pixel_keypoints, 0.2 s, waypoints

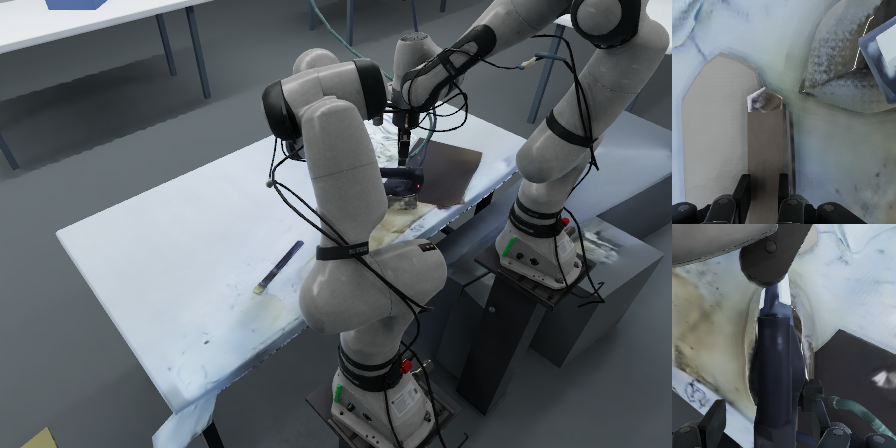R 193 -197 1369, 0 74 68, 9 -67 73, 64. L 15 -68 1448, 4 74 67, 83 35 -44, 24. Camera 950, 0 -74 -68

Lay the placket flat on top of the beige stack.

R569347500565412502565390498 L502418504505466508500462500
